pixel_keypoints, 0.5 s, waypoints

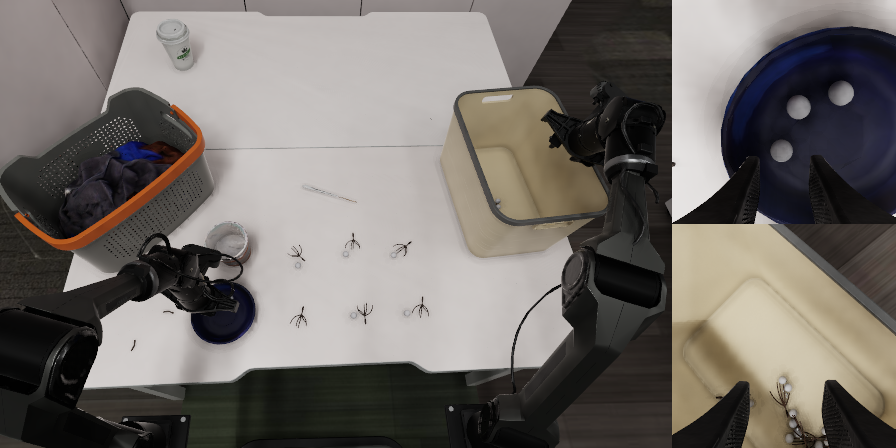R 460 -151 796, 13 1 99, 76 64 -11, 39. L -271 174 830, -3 49 87, 97 23 -9, 28. Camera 866, 3 -48 -88

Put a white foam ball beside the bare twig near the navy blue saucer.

R760367500715373500742403499 L359599527386633523362624523
